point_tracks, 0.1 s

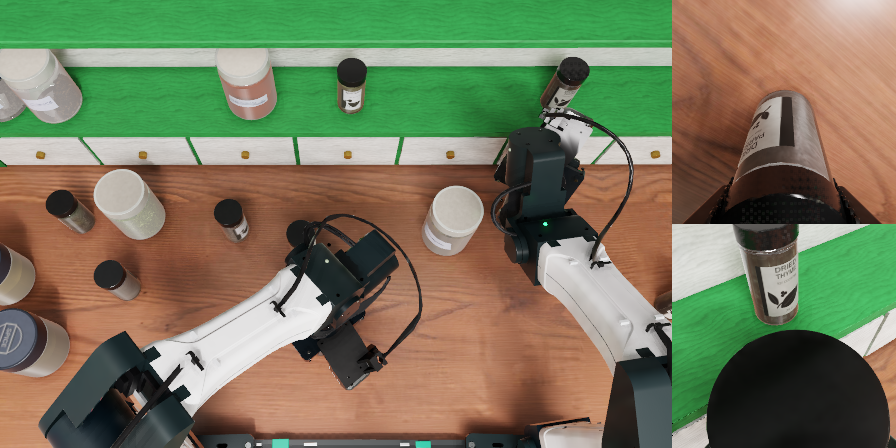R 306 -112 820, 42 -55 72, 88 43 -19, 43. L -22 155 821, -4 39 92, -79 55 -27, 44. Camera 906, 0 -36 -93
0: (531.3, 188.8, 0.734)
1: (524.9, 138.5, 0.826)
2: (566.3, 155.9, 0.814)
10: (321.9, 309.9, 0.710)
11: (302.8, 343.7, 0.812)
12: (338.1, 317.2, 0.829)

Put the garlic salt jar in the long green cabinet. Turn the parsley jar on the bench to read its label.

0: (520.7, 179.1, 0.712)
1: (502.1, 125.6, 0.802)
2: (538.2, 133.6, 0.797)
10: (321.4, 311.8, 0.705)
11: (306.6, 340.8, 0.811)
12: (336.5, 319.3, 0.823)
